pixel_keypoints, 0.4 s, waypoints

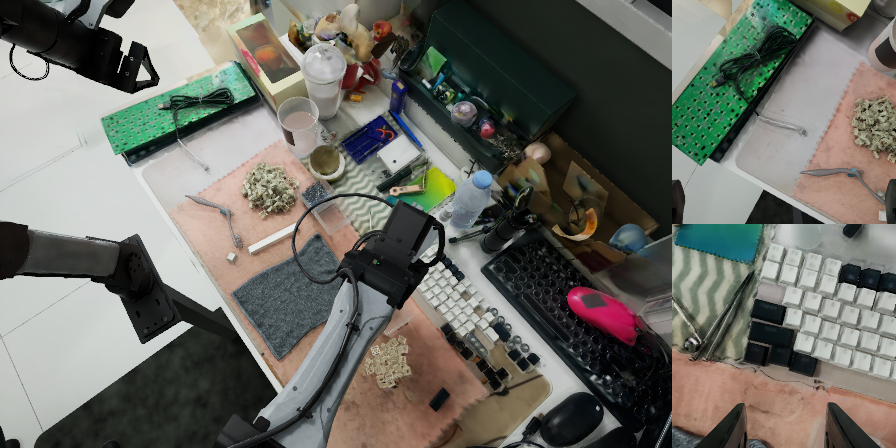R 107 66 711, 25 0 97, 79 58 -20, 38. L -322 -237 608, 17 -6 98, 92 37 -14, 98. Camera 785, 0 -37 -93

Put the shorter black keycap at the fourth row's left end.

R538664431511624438548627457 L221220500
